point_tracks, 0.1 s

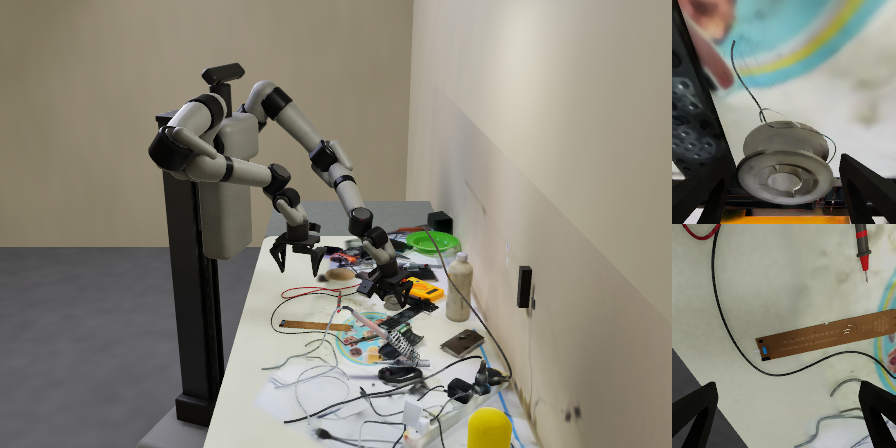R -97 121 1671, 1 95 32, 94 11 -33, 89. L 159 212 1775, 18 88 43, -70 -19 69, 70. Camera 827, 0 -94 -34
0: (297.6, 226.9, 1.632)
1: (279.8, 267.6, 1.689)
2: (318.2, 273.1, 1.653)
10: (386.6, 263.5, 1.723)
11: (381.1, 296.0, 1.806)
12: (405.6, 305.0, 1.744)

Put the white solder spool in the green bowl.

10: (386.6, 263.5, 1.723)
11: (381.0, 296.0, 1.806)
12: (405.7, 305.0, 1.744)
